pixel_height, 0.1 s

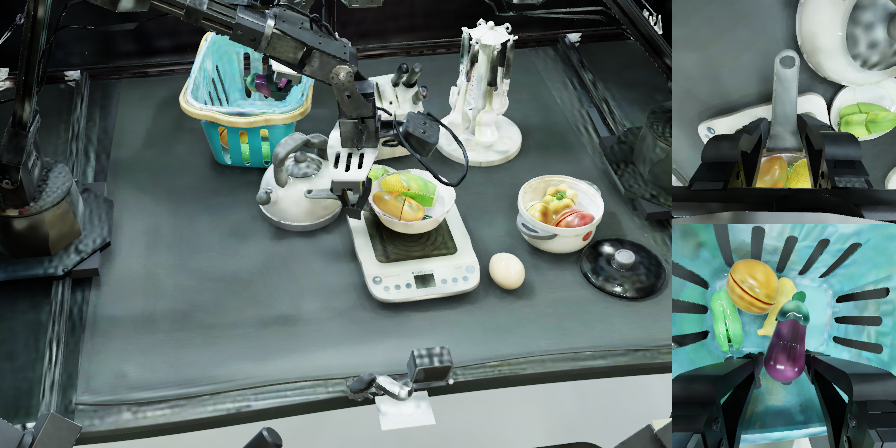R -87 783 1203, -27 94 22, 3 -22 97, 34. L 28 803 955, 11 99 -2, 11 1 99, 27. Camera 887, 0 66 75, 100 0 0

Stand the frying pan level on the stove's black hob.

R276076120500501504466 L356199084500500500473
